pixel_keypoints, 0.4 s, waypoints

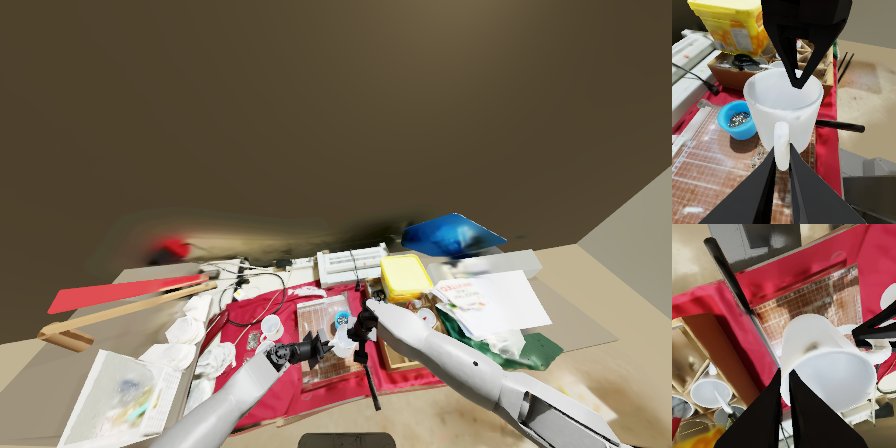R 77 434 751, -16 77 62, -98 -22 2, 8. L -21 457 747, 79 19 59, 38 61 -70, 13. Base. Camera 1031, 0 -74 -67

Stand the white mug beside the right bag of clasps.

R527648498528673497511667499 L467692502495687509493679497 B500500499
